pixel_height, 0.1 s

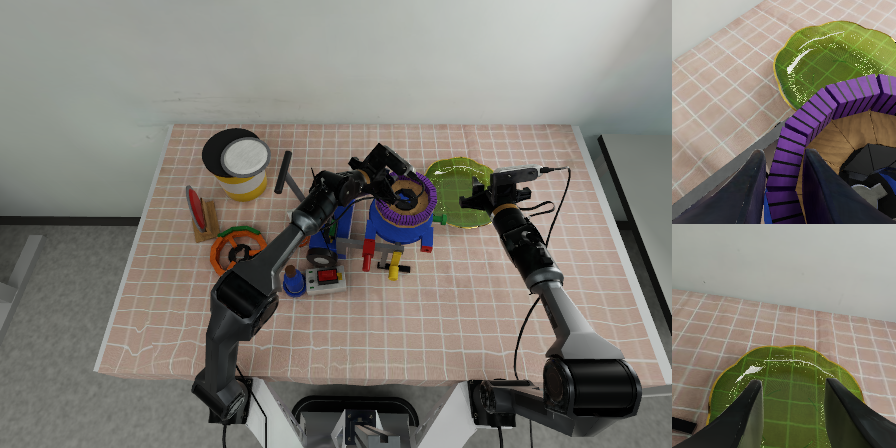R 328 706 484, 0 43 90, 99 -14 7, 33. L 111 718 506, 57 63 53, 66 4 -75, 19. Camera 947, -2 88 47, 100 2 0

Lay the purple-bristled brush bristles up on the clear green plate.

R482187251481502502501 L391177223499513500481
